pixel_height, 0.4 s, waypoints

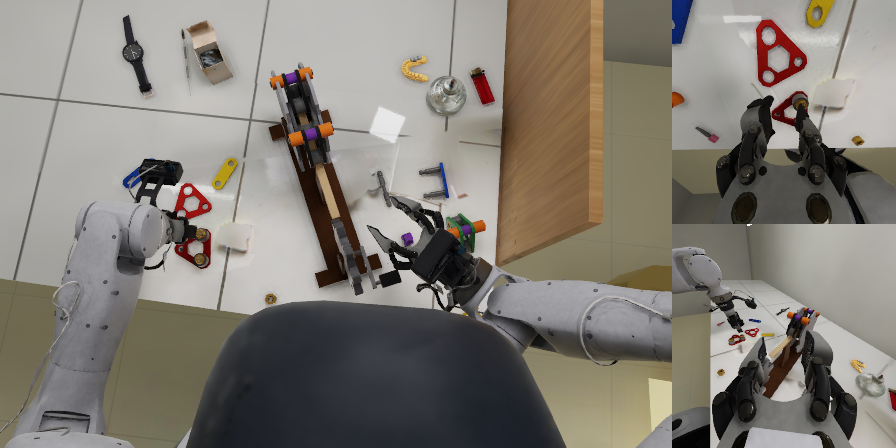R 71 766 181, -79 -5 61, 61 -12 78, 51. L -292 977 202, 7 98 21, 99 -5 -11, 29. Camera 1030, 0 98 21, 100 0 0

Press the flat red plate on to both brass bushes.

R383214264500500500499 L173194053477513510500
